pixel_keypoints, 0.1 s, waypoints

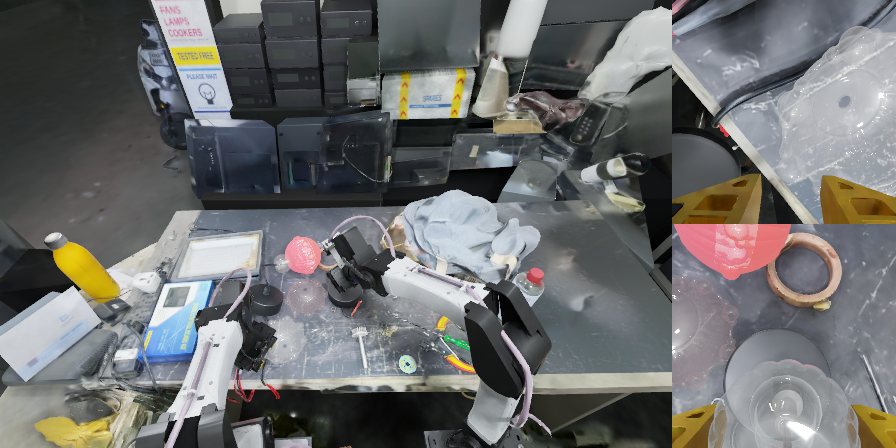R 25 124 841, -22 12 97, 80 -54 25, 52. L -174 312 755, 14 57 81, 48 -75 45, 26. Camera 842, -3 -70 -71

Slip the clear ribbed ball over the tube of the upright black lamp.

R520574522500583522519562517 L414679539438682536426711533
